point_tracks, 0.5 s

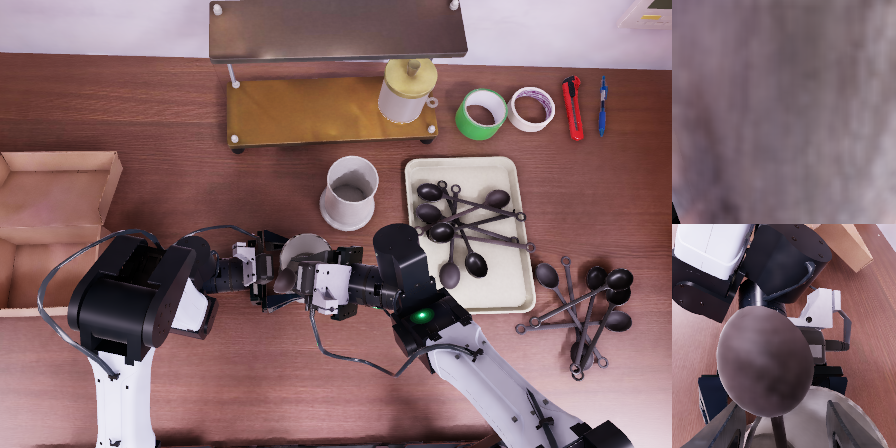R -56 75 721, -90 -10 43, 10 -100 -2, 41. L -59 78 824, 99 -6 12, 9 95 -28, 84. Camera 864, 5 -29 -96
0: (373.0, 285.9, 0.670)
1: (296.9, 293.9, 0.722)
2: (300.7, 253.6, 0.721)
10: (231.0, 274.8, 0.810)
11: (304.2, 299.8, 0.809)
12: (299.8, 240.5, 0.839)

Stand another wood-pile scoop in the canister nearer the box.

0: (395.8, 290.1, 0.655)
1: (316.5, 298.3, 0.708)
2: (320.5, 256.8, 0.706)
10: (230.9, 274.8, 0.809)
11: (303.8, 295.8, 0.811)
12: (300.0, 244.3, 0.836)
